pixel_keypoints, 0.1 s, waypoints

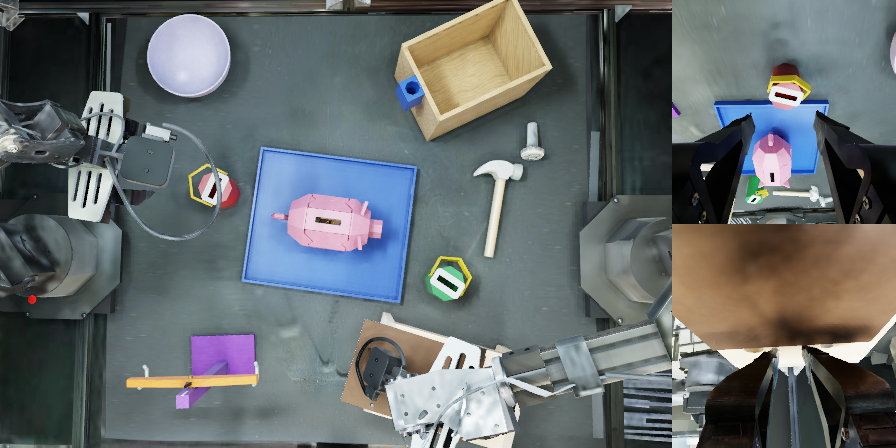R 192 239 691, 53 25 81, 35 -93 6, 16. L -250 -70 685, 29 10 95, 15 -99 6, 47. Camera 853, -3 -7 -100

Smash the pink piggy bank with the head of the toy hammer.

R600761498626779500636737501 L246390501319389500311457501
